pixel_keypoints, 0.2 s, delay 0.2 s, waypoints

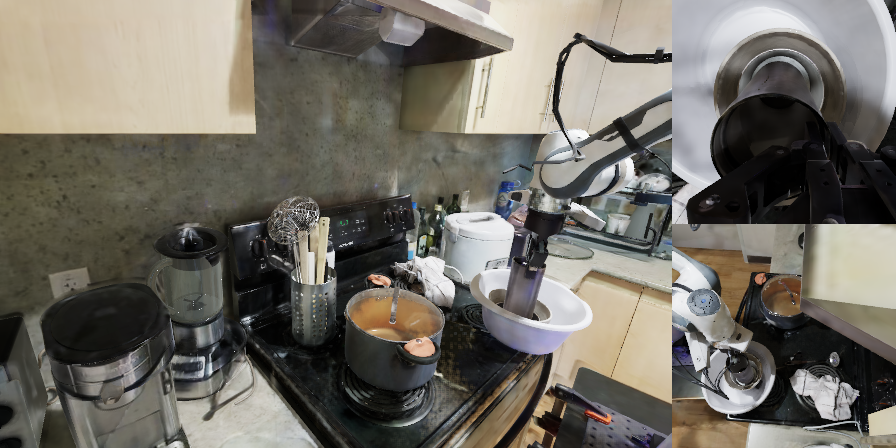R 491 123 824, -4 95 31, -38 28 -88, 7. Camera 574, 3 -95 -31

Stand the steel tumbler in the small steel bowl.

R704509500692573495693578503
